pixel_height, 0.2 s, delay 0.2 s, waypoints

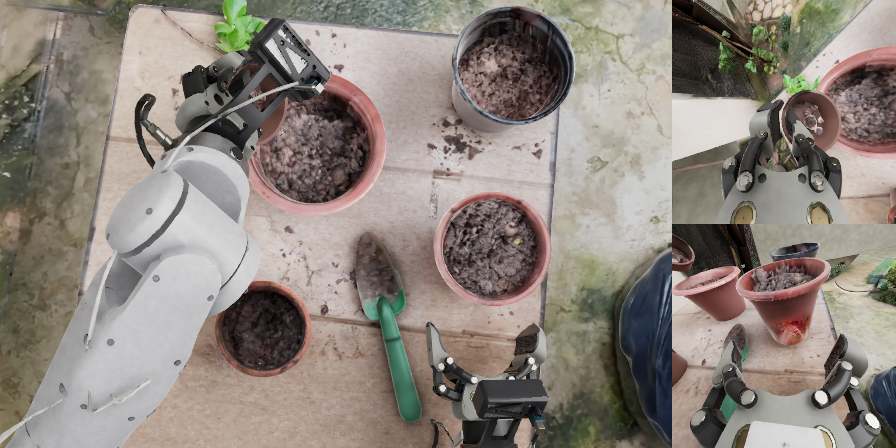R 183 826 2, -1 11 99, 99 14 -1, 119. L -93 689 251, 6 62 78, 62 59 -52, 4. Camera 891, 1 99 14, 100 -1 0

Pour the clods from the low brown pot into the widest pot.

R482321065500500500501 L252077204508505516496
